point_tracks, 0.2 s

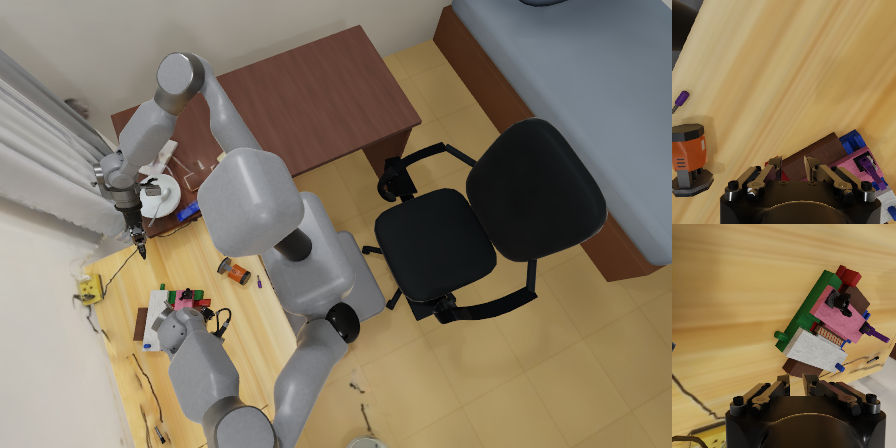R -634 105 1076, -5 88 47, 57 41 -71, 14. L -406 306 1027, -18 22 96, -51 81 -28, 24. Camera 1188, 0 -31 -95
0: (134.9, 223.7, 1.020)
1: (143.0, 253.3, 1.088)
2: (144.5, 258.3, 1.064)
10: (198.7, 324.1, 0.912)
11: (202.8, 327.5, 1.021)
12: (211.5, 314.8, 1.033)

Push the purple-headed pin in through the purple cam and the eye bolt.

0: (134.9, 223.7, 1.020)
1: (142.9, 253.4, 1.088)
2: (144.5, 258.3, 1.064)
10: (215.8, 310.9, 0.936)
11: (218.5, 314.0, 1.047)
12: (229.4, 303.3, 1.058)
